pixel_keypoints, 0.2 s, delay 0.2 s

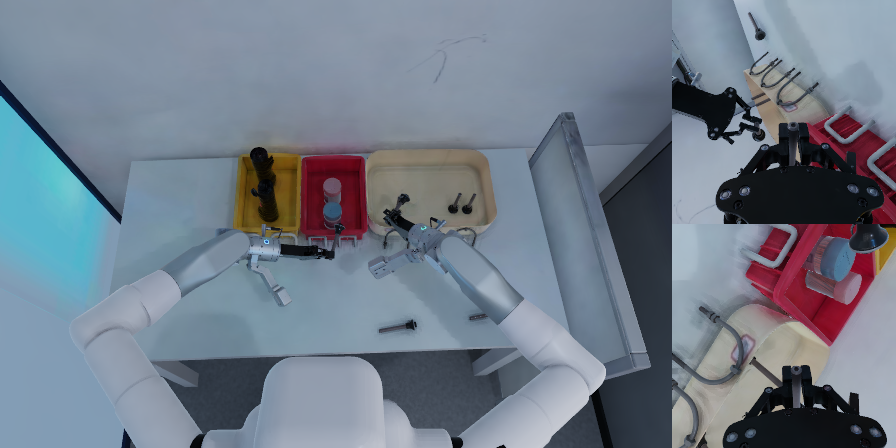R 138 -9 1248, -39 -26 89, -58 -68 -45, 8. L -18 78 1223, 91 11 41, -42 19 89, 8. Camera 1262, 0 -43 -90

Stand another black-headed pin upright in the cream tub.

R584501509559482503557472505 L464536508508537499510532505
